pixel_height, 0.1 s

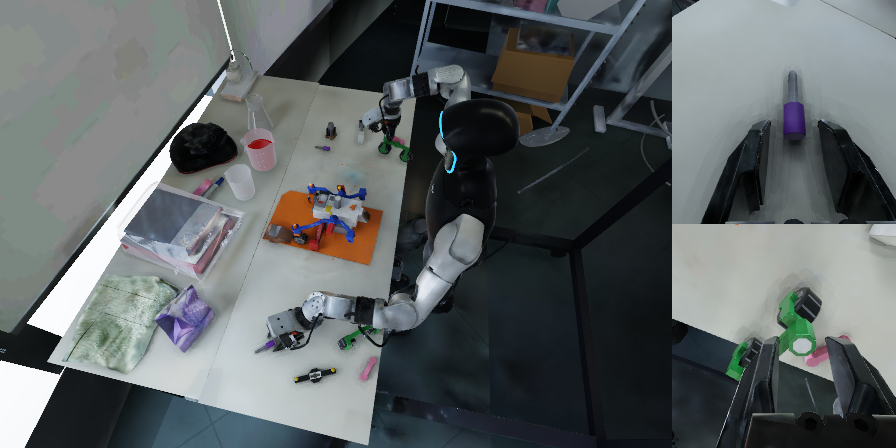R 171 824 872, 1 100 1, -28 -1 96, 30. L -158 892 211, -71 61 -36, -45 0 89, 30. Camera 902, 0 85 53, 100 0 0

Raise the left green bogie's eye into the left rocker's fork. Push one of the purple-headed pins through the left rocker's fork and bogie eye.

R388137074499500500470 L274343009499501500470
